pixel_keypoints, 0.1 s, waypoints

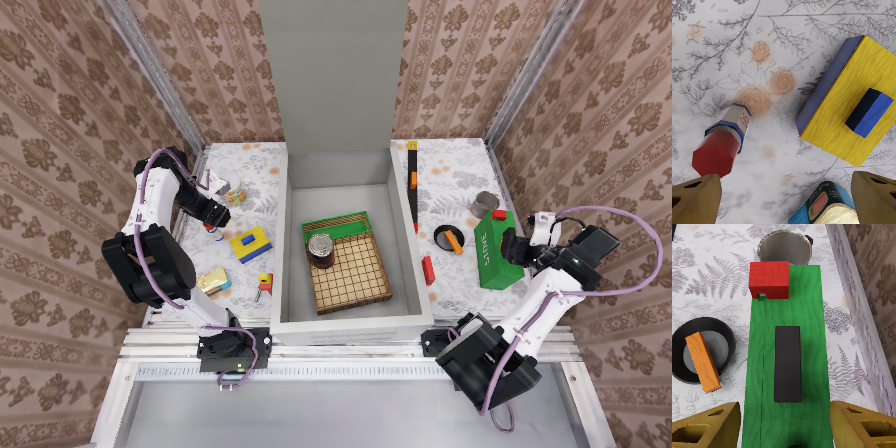R 464 49 728, 10 -26 96, 99 10 -8, 44. L -352 -18 832, 15 40 90, 89 34 -30, 64. Camera 845, -3 -50 -87

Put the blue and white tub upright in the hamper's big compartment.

R710555499670527499693530500 L360466489400505485374477502
